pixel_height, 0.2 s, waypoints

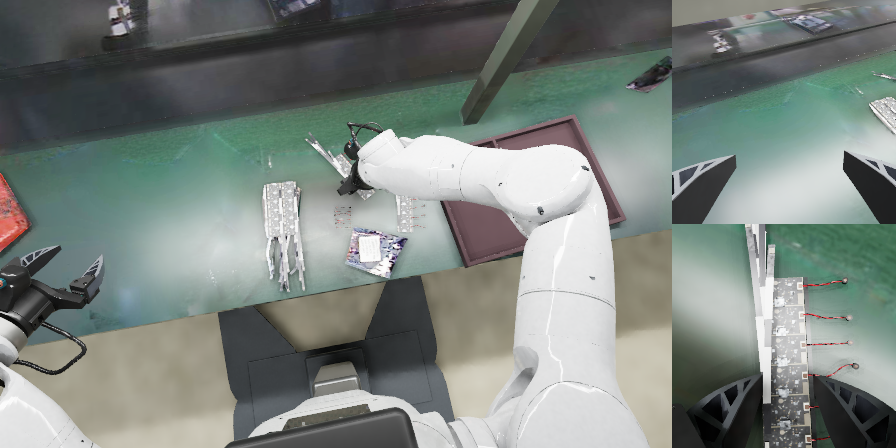R 53 946 360, -18 96 24, 80 0 60, 38. L -468 723 132, 16 60 78, 98 1 -22, 90. Camera 958, 0 97 26, 100 0 0

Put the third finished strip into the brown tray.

R360181019499500500462
